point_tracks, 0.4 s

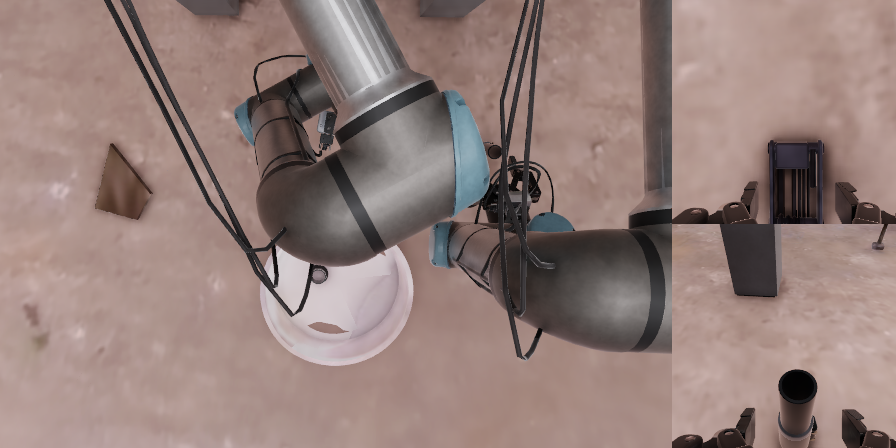R 315 -123 1185, -6 -82 57, 100 -7 -1, 67. L 53 -201 1229, -1 -18 98, 19 -97 -18, 61. Camera 1282, 1 18 -98
0: (506.3, 210.9, 1.117)
1: (471.4, 164.2, 1.186)
2: (514.6, 160.9, 1.185)
10: (364.8, 128.6, 1.111)
11: (365.4, 108.0, 1.222)
12: (357.9, 146.6, 1.237)

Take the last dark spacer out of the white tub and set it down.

0: (503.2, 197.5, 1.132)
1: (478.8, 151.2, 1.200)
2: (501.8, 149.4, 1.199)
10: (357.9, 165.5, 1.016)
11: (365.1, 137.9, 1.127)
12: (345.3, 182.7, 1.142)
